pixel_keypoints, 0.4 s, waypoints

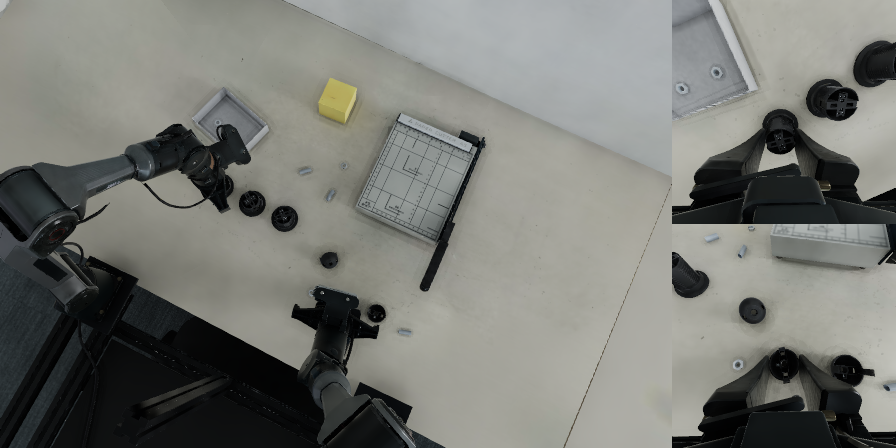R 9 154 1075, 14 -39 91, 97 25 -5, 35. L -242 -87 1099, 3 17 99, 44 88 -16, 36. Camera 1101, 0 -19 -98

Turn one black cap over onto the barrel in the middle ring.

R495668500494611500515620500 L366414501386453502376425500
